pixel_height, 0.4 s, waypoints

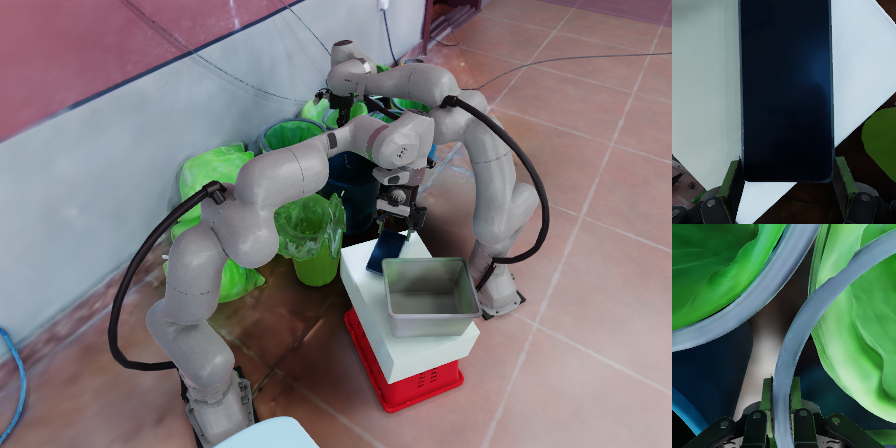R 29 952 1410, 2 100 -6, 26 5 96, 15. L 160 874 790, -12 95 -29, -93 0 37, 74. Camera 1236, 0 72 69, 100 0 0

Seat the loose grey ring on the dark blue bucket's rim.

R346123320507502509485 L391210456524494492460
